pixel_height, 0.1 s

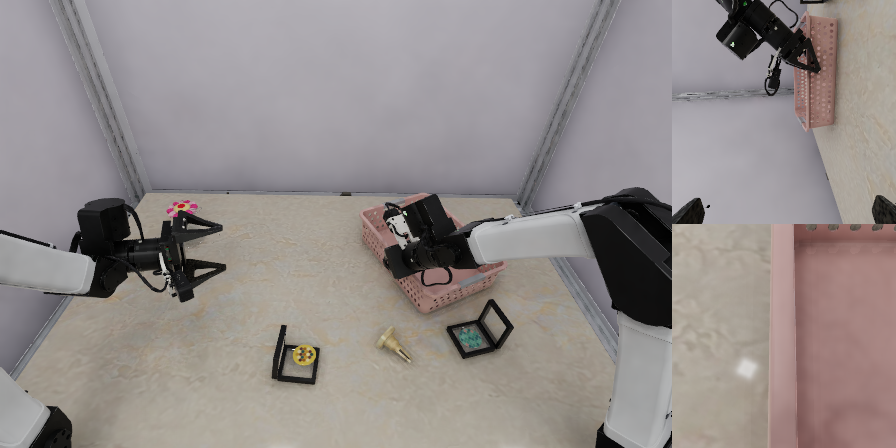R 142 585 586, -29 74 61, 90 0 44, 40. L -210 476 500, 96 10 25, -10 99 -3, 96. Camera 650, 1 64 77, 100 -2 0

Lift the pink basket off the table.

R391251074504500504499
